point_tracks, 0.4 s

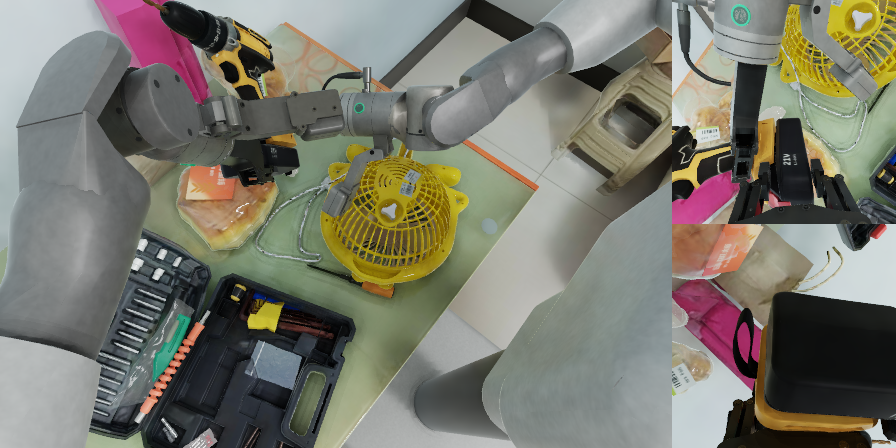R -118 -156 636, -92 -9 37, -38 31 -87, 44. L -92 -93 563, 24 -5 97, 21 98 0, 40. Camera 758, 0 -41 -91
0: (330.9, 118.0, 0.591)
1: (267.5, 116.3, 0.663)
2: (244.0, 120.3, 0.608)
10: (220.0, 140.5, 0.447)
11: (270.6, 175.0, 0.563)
12: (261.0, 130.5, 0.563)

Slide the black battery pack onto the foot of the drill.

0: (330.9, 118.1, 0.591)
1: (259.9, 117.6, 0.644)
2: (252.5, 118.8, 0.627)
10: (202.3, 137.4, 0.416)
11: (259.6, 174.7, 0.532)
12: (249.3, 127.2, 0.532)
